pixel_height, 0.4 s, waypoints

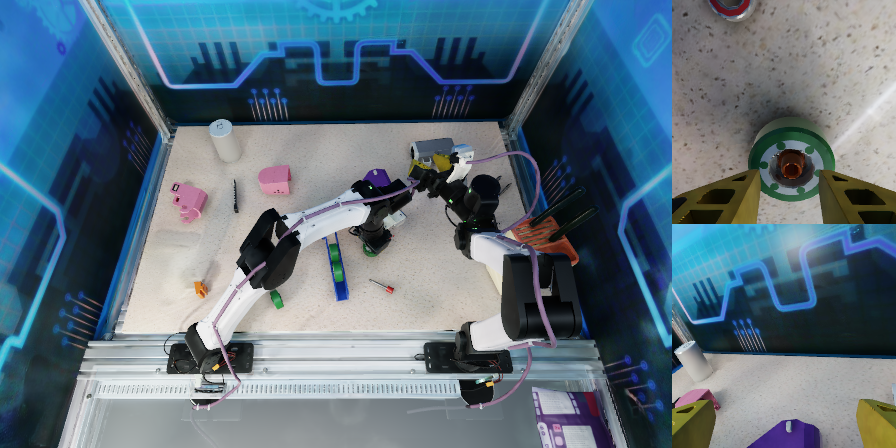R 206 719 581, -50 1 87, 83 30 47, 70. L 84 907 457, 9 99 9, 64 1 -77, 30. Camera 951, -1 87 49, 100 2 0

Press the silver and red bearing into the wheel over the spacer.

R426161232500500500501 L374236084502500498501
